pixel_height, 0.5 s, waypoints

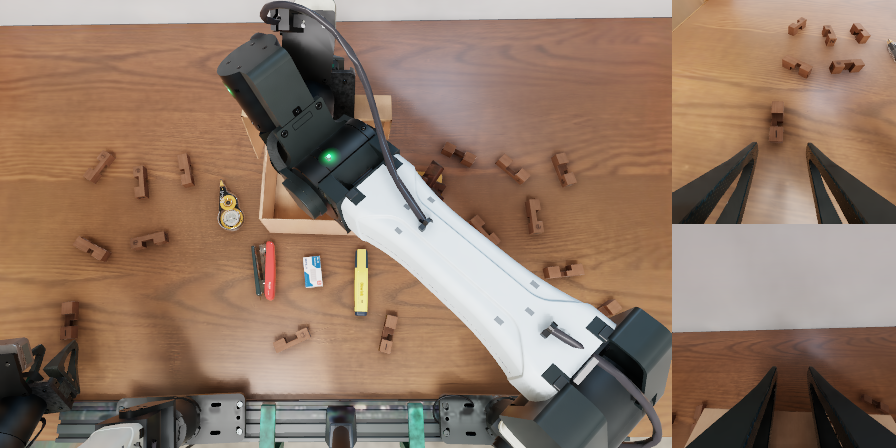R -30 433 322, 4 45 89, 100 -1 -3, 32. L -452 652 -42, -8 65 76, 99 -1 12, 51. Camera 705, -1 97 25, 100 1 0

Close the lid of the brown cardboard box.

R315062271500500500499 L061353047497500499501
